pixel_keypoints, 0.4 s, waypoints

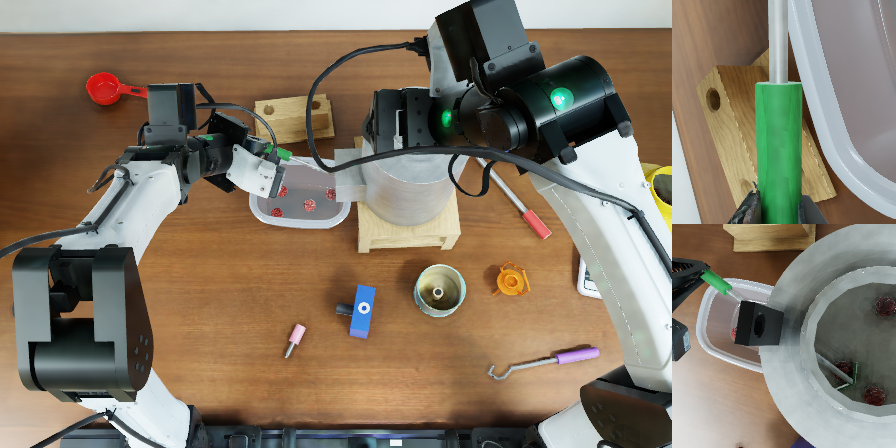R 86 -111 652, -36 -7 93, 93 -7 35, 95. L -119 -121 877, 52 -22 82, -28 87 41, 15. Camera 898, -1 -35 -94

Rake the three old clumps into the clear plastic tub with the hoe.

R632343500526360498616359501 L369399501422394497425377504
